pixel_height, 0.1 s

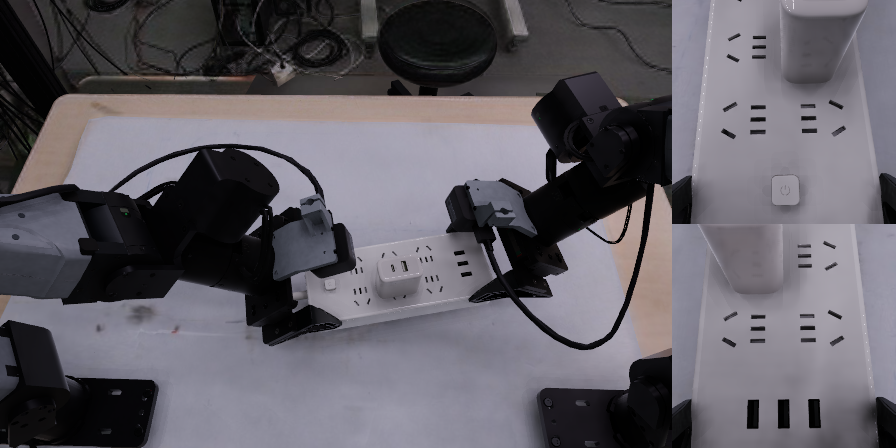R 146 495 250, -62 78 -10, -16 0 99, 87. L -23 498 222, 69 72 11, 15 1 -99, 88. Camera 569, -2 85 52, 100 2 0

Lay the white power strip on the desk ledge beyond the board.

R466228089503502502486 L329245094502503496486
